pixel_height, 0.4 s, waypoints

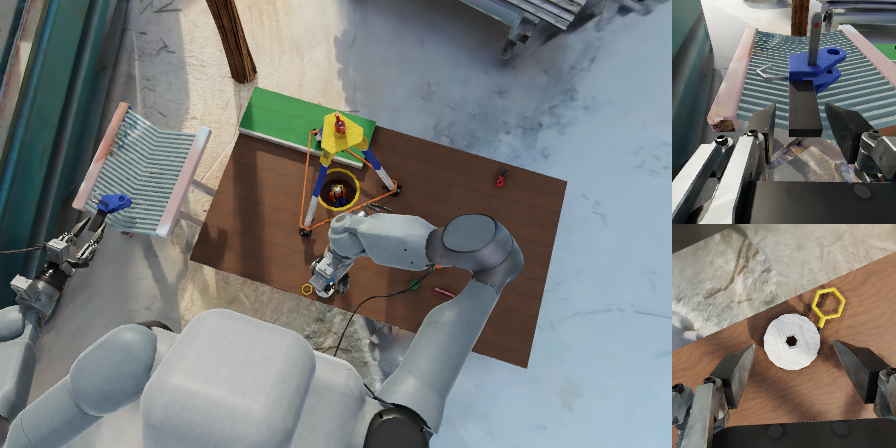R -28 1359 156, -21 94 -27, -79 0 61, 71. L -604 1188 290, 32 34 88, 94 0 -34, 43. Camera 1541, 0 97 24, 100 0 0

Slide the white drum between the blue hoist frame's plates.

R325287165500500500501 L100218347500500500501
